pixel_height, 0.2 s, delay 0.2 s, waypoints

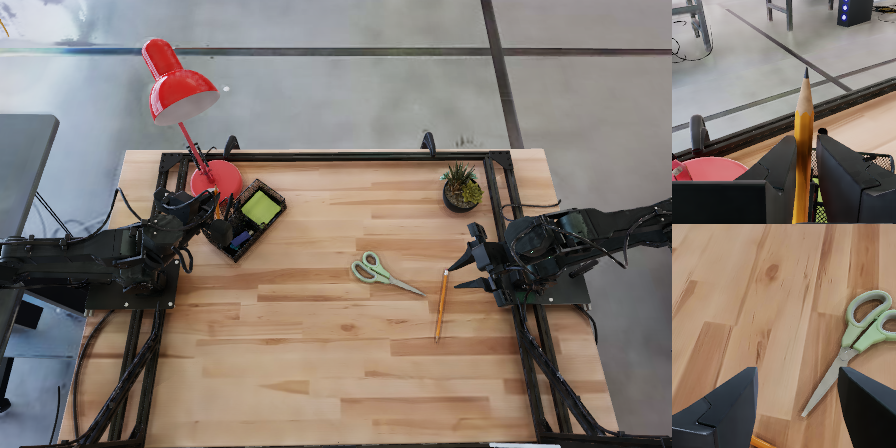R 263 849 269, -74 65 -16, -21 0 98, 34. L -268 847 459, 45 25 86, 88 5 -47, 7. Camera 1026, 1 91 42, 100 -1 0

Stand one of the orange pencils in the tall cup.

R457277177501500499500 L215199162501500498523
